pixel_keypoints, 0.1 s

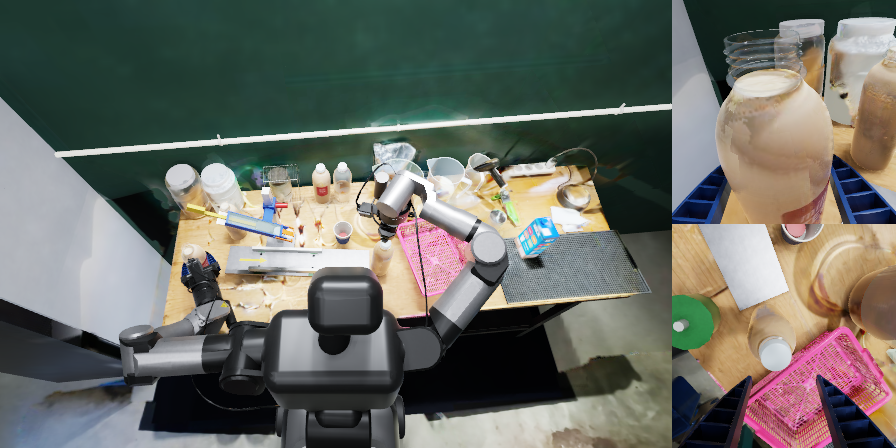R 177 30 1205, 1 39 92, 39 -85 35, 55. L -512 128 1307, -45 -64 62, 89 -40 23, 72. Camera 1344, -2 -51 -86

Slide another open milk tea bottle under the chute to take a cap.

R556492500548530499556497502 L369588499372545497352558500
